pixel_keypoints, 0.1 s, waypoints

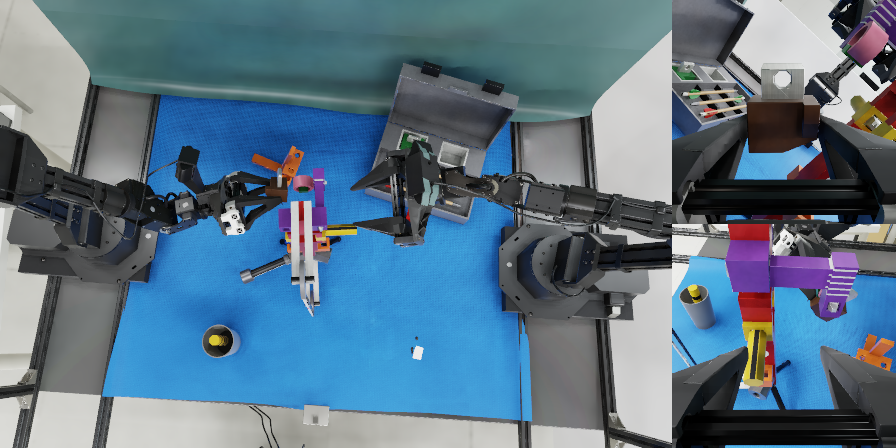R 37 -30 781, -92 14 36, -6 -97 22, 54. L -113 -58 876, 97 -23 -2, 12 56 -82, 48. Camera 1047, 1 -25 -97

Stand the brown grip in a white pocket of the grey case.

R601411492534465520531397515 L394432508457421534456408488
